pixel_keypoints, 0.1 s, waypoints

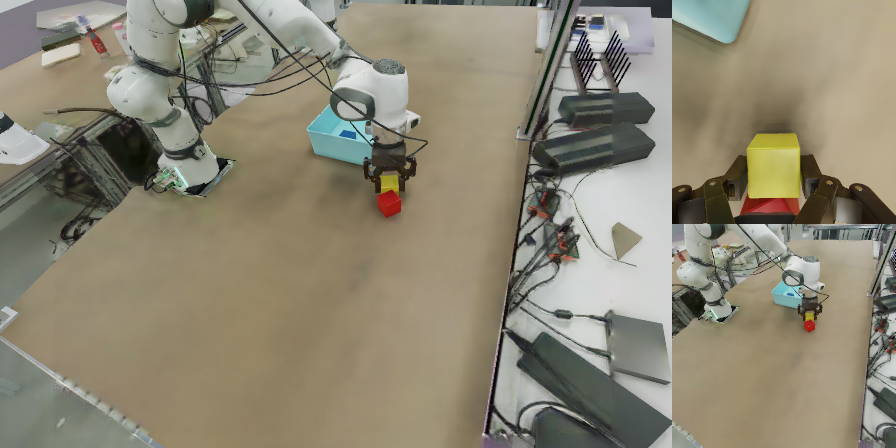R 158 -104 1006, 12 65 75, 99 -5 -12, 51. Camera 734, -11 -65 -75

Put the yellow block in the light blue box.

R548354450543409452553408457
